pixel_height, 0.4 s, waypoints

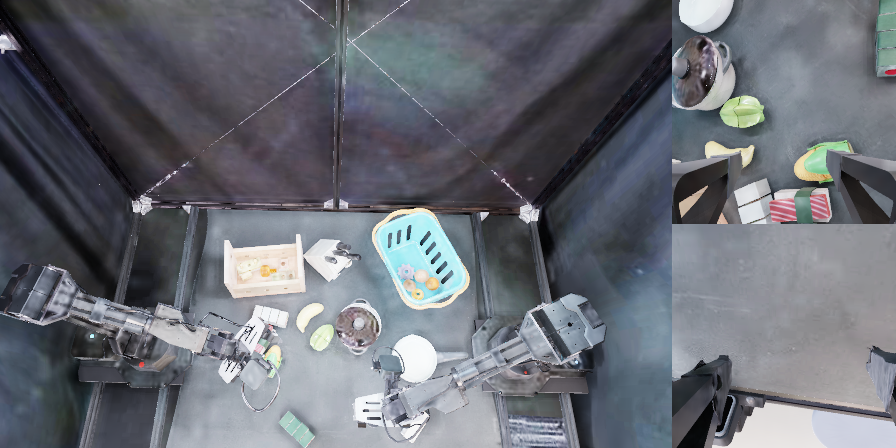R 107 1138 53, -21 98 -5, 98 21 0, 64. L -137 1108 195, 58 82 0, -54 38 -76, 64. Camera 1248, 1 90 43, 100 -2 0

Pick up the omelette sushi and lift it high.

R416413079480557487500 L275367156536547527500
